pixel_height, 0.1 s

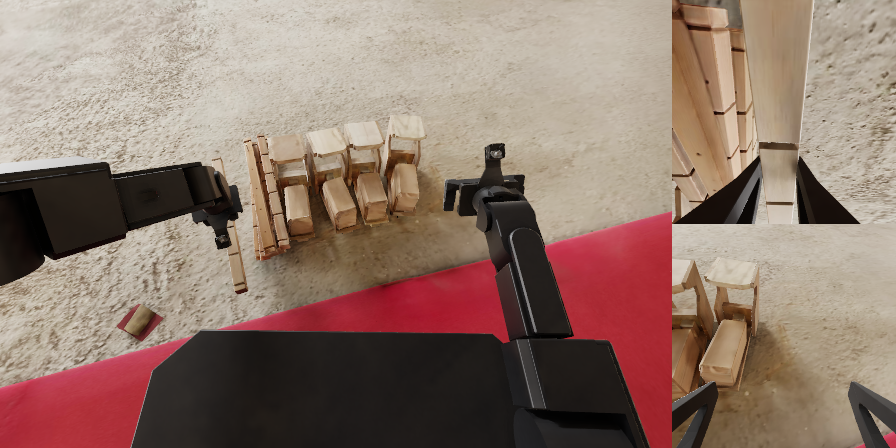R 300 513 389, 8 54 84, 99 -14 -1, 99. L -257 627 363, -6 99 15, -95 -1 -31, 25. Base. Camera 762, 1 87 49, 100 -1 0

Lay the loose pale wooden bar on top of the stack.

R473183249 L239201158499503498475 B500500500
